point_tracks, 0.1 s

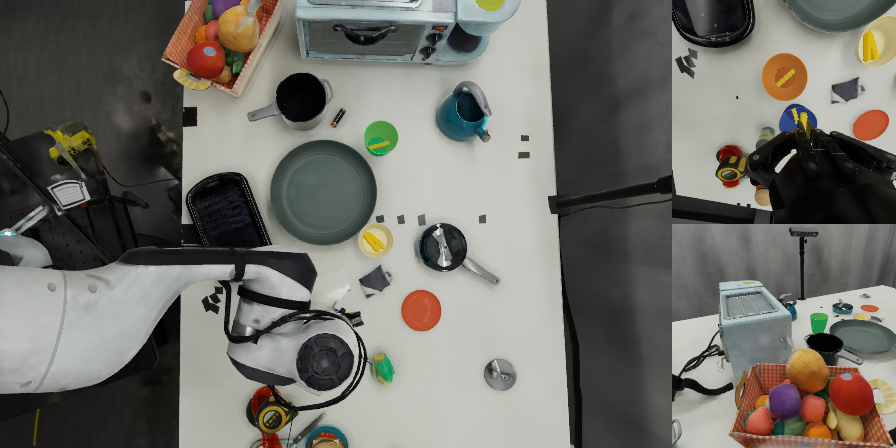R -11 204 810, 1 11 99, 96 -29 2, 9. Camera 938, 0 -7 -100
0: (329.3, 331.9, 0.691)
1: (324.0, 324.3, 0.810)
2: (337.5, 320.1, 0.810)

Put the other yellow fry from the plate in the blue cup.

0: (327.7, 337.5, 0.684)
1: (324.1, 326.3, 0.803)
2: (333.4, 323.3, 0.804)
